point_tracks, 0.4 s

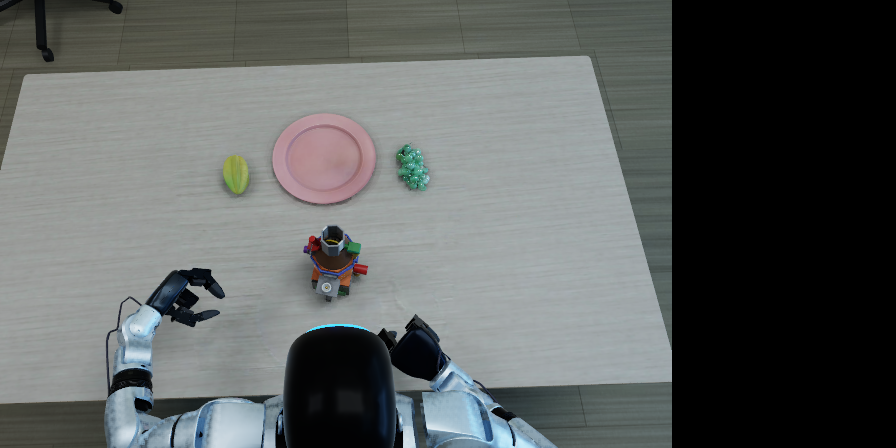R 128 222 999, -19 13 97, -92 -36 -14, 22, tips -51 68 119, -49 96 126, -62 41 42. L -225 150 961, 88 32 36, 17 -90 40, 22, tips 6 73 131, 6 98 128, 45 43 58. Camera 1082, -1 -38 -92
0: (423.1, 343.3, 0.883)
1: (410.7, 340.5, 1.002)
2: (391.6, 333.5, 0.997)
3: (-0.051, 0.068, 0.119)
4: (-0.049, 0.096, 0.126)
5: (-0.062, 0.041, 0.042)
10: (153.4, 285.8, 0.918)
11: (220.1, 293.0, 0.969)
12: (214.2, 314.4, 0.952)
13: (0.006, 0.073, 0.131)
14: (0.006, 0.098, 0.128)
15: (0.045, 0.043, 0.058)

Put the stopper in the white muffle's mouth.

0: (453.5, 377.3, 0.895)
1: (442.1, 363.0, 1.017)
2: (419.6, 356.4, 1.010)
4: (-0.049, 0.095, 0.126)
10: (153.4, 285.9, 0.918)
11: (220.5, 291.6, 0.970)
12: (213.8, 315.9, 0.951)
14: (0.005, 0.098, 0.128)
